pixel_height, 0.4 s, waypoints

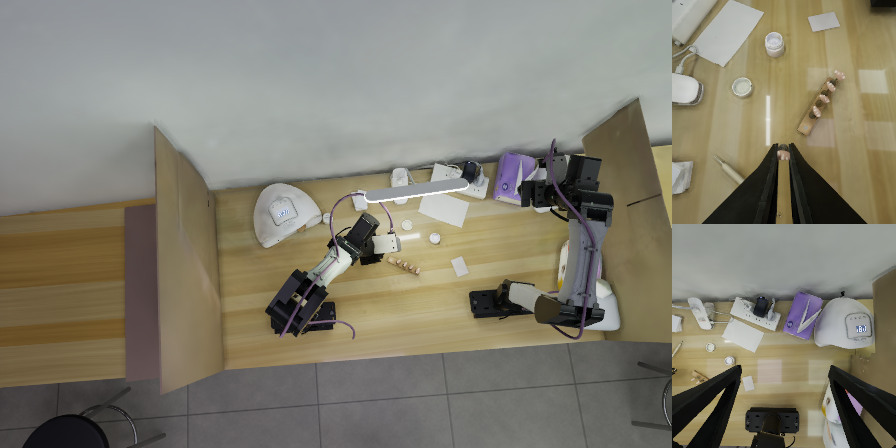R 538 1118 356, -3 90 44, 100 0 9, 90. L 146 1354 237, 60 80 10, 14 3 -99, 10. Camera 1423, 0 97 23, 100 0 0

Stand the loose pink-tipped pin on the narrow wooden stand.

L387254063496514500494
